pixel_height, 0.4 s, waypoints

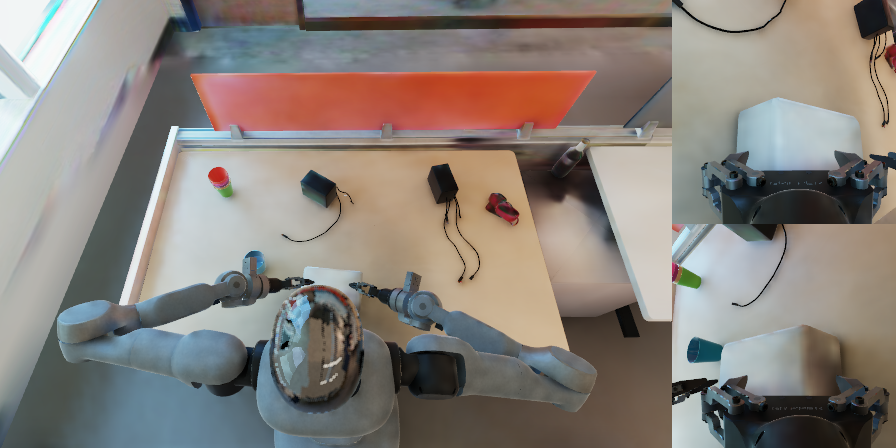R 56 1224 379, -56 72 41, 76 65 -9, 102. L -140 1235 401, 64 72 27, 76 -65 -8, 101. Camera 1366, -2 89 46, 100 2 0

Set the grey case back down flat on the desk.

R354289126500499499500 L309285123500500500501
